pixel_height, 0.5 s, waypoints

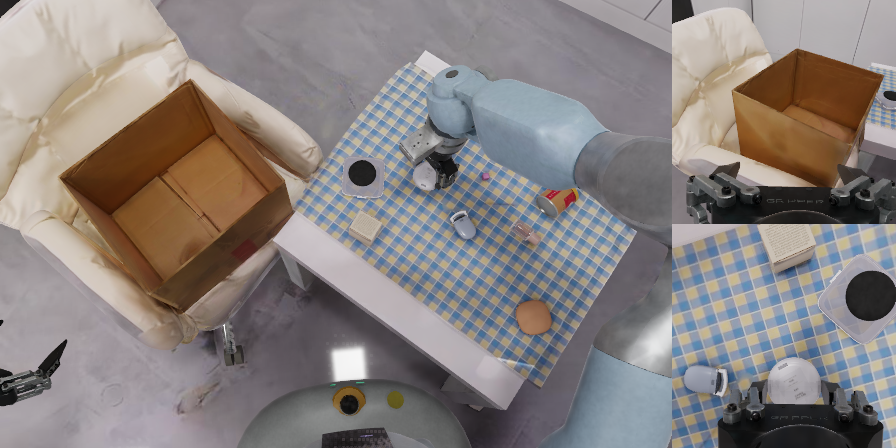R 183 1014 399, 0 100 0, -58 0 81, 57. L -446 819 79, 24 59 77, 96 -2 -28, 104. Camera 1075, 0 96 28, 100 0 0

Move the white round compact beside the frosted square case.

R414198043500500500458
